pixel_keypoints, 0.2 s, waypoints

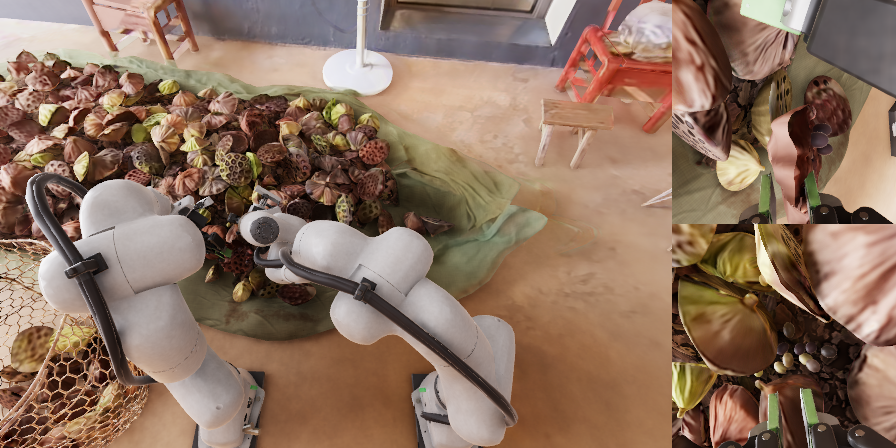R -298 -1 1187, -37 -5 93, 85 39 36, 18. L -342 92 1117, 66 53 53, 71 -21 -67, 24. Camera 1153, -1 -54 -84

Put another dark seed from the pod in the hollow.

R419502474405500475419509477 L357515500392544507389545493
